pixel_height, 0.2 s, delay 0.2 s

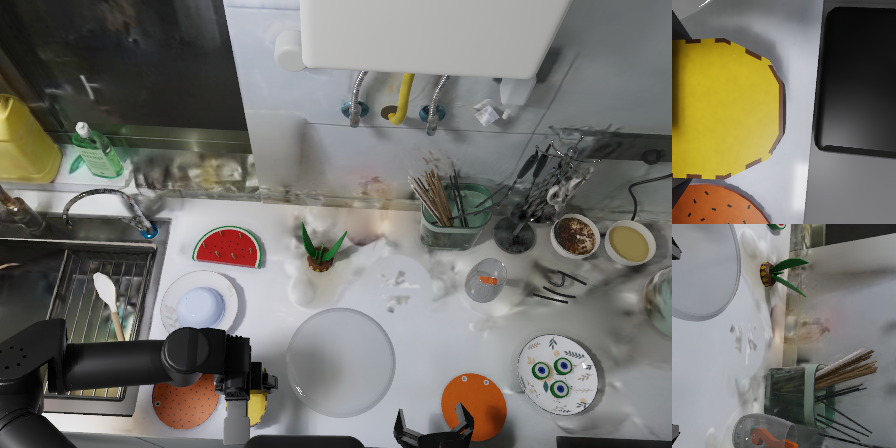R 203 1128 185, -11 30 95, 99 1 11, 107. L -157 1214 225, 0 100 0, -100 0 -4, 82. Camera 1252, 2 89 45, 100 -2 0

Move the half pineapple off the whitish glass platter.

L248389028500500500459
